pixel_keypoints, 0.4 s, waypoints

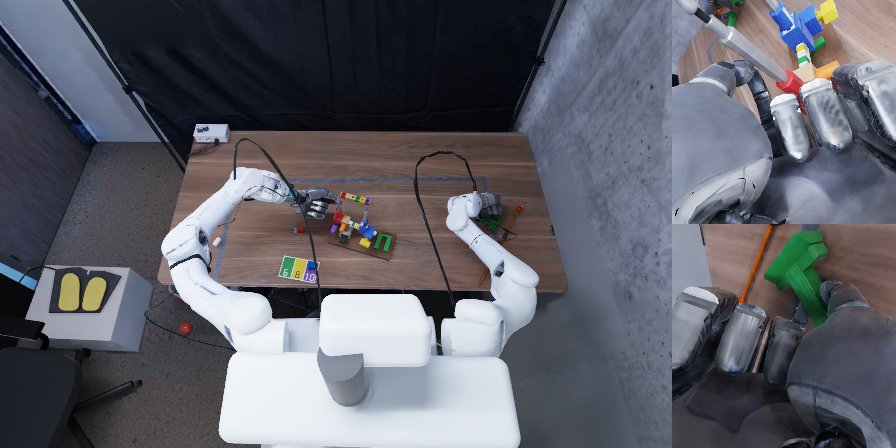R 581 -16 1483, 45 70 56, -70 66 -26, 15, tips -48 -153 236, -46 -176 237, -25 -147 137, -3 -149 133, 15 -155 126. L 18 -81 1317, 98 18 -7, -3 50 86, 0, tips -60 166 218, -65 171 223, -35 153 129, -16 156 127, 5 164 120. Camera 1321, -2 -48 -88

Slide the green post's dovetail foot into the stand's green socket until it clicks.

R650453457657485462653490464 L470446509504459508504454508i500500500r500500500
